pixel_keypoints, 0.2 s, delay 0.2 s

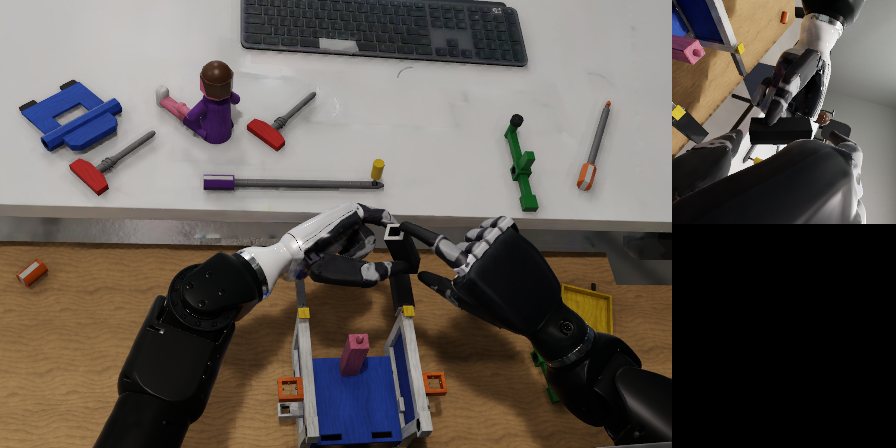R 81 32 744, -83 -20 51, -31 -60 -74, 76, tips -22 73 170, -24 160 175, -27 102 120, -46 104 116, -64 103 111. L 74 33 766, 96 28 2, 22 -79 57, 18, tips -5 94 163, -4 135 174, 7 99 121, 26 105 118, 44 109 116. Camera 713, 14 -57 -81

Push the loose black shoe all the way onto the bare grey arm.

R714597489608595494586507488t500501500i500499500 L460499500573536493569559507t500500500m500500500l500500500
